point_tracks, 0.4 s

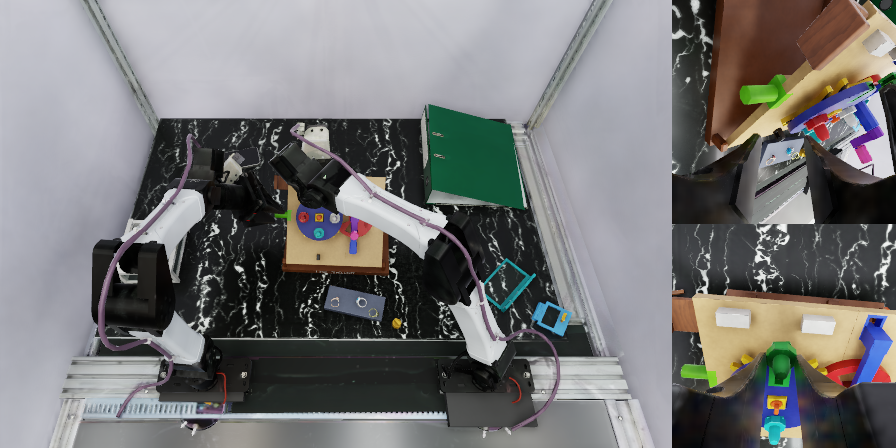R -39 -88 962, 1 -34 94, 100 -7 -4, 23. L -146 -27 977, 61 1 79, 67 -55 -50, 37. Camera 968, -1 -51 -86
0: (316.1, 200.9, 0.849)
1: (309.8, 186.6, 0.963)
2: (328.3, 185.3, 0.961)
10: (233.3, 210.7, 0.882)
11: (281.4, 205.8, 0.963)
12: (267.2, 219.3, 0.991)

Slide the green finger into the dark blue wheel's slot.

0: (316.6, 203.0, 0.853)
1: (315.3, 188.3, 0.966)
2: (323.8, 187.7, 0.966)
10: (233.3, 210.6, 0.882)
11: (281.6, 205.7, 0.963)
12: (267.1, 219.4, 0.991)
